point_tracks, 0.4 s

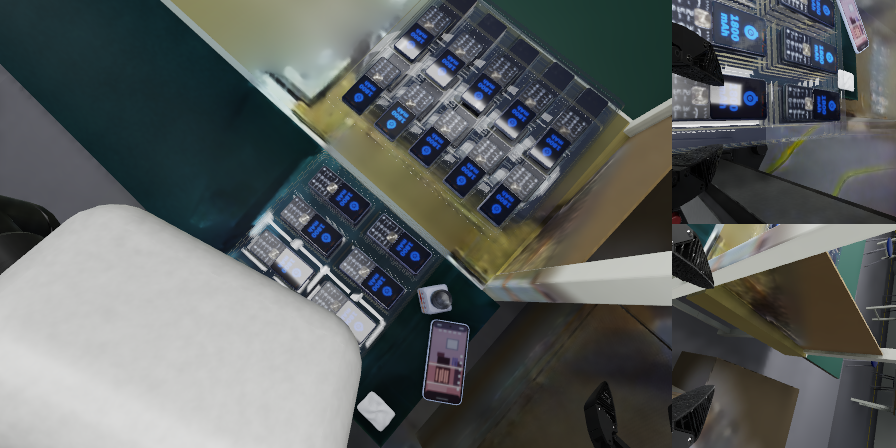R 435 239 600, 29 -66 69, 94 32 -8, 92. L -244 211 791, 56 54 63, -66 75 -5, 59. Camera 891, 0 -17 -99
0: (657.2, 479.3, 0.516)
1: (597.7, 375.5, 0.604)
2: (675.5, 403.1, 0.595)
10: (155.8, 308.4, 0.716)
11: (194.3, 350.0, 0.789)
12: (222.3, 318.2, 0.793)

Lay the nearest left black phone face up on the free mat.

10: (162.9, 304.2, 0.719)
11: (199.7, 347.2, 0.790)
12: (227.9, 315.4, 0.797)
